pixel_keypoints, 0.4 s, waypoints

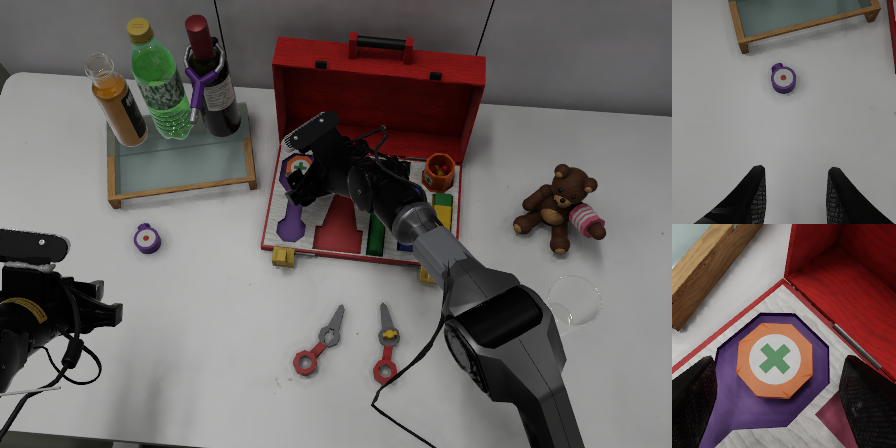R -44 -89 1041, -46 -17 87, 76 -58 29, 63. L -292 74 771, 8 -17 98, 99 11 -6, 30. Camera 954, 0 -42 -91

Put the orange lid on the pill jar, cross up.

R498426520444436520487392520 L193644500271599500226592500
